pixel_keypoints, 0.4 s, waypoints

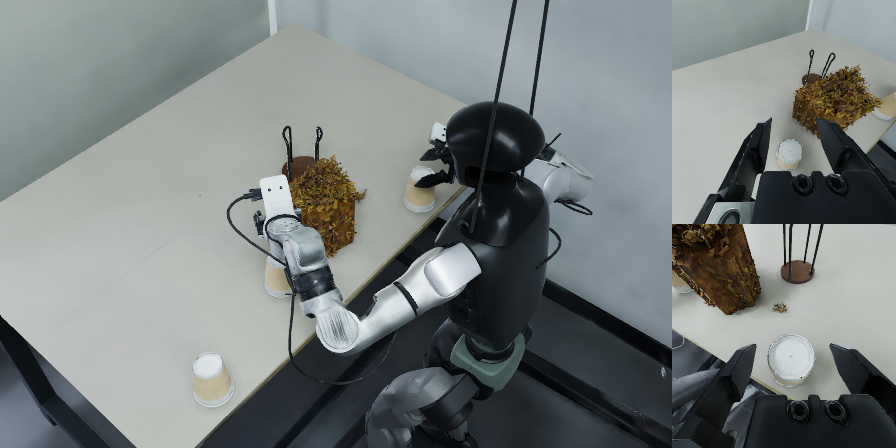R 190 -114 1546, -79 28 55, 23 -70 67, 81. L -112 -23 1297, -22 -28 93, 97 -20 17, 50. Camera 1145, 0 -68 -73

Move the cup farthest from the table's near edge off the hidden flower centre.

R632412514581458515586418511 L450509500459476500420487500
